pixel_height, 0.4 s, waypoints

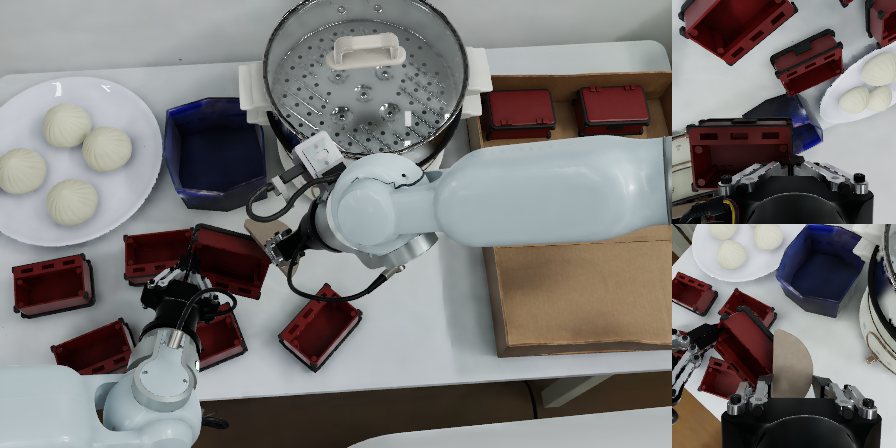R -68 896 351, -38 90 20, 77 19 61, 45. L -191 916 349, -3 55 83, -94 -29 16, 3. Camera 1094, 0 92 39, 100 0 0

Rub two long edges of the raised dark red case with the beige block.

R283248193500500500455 L192252178500500500497
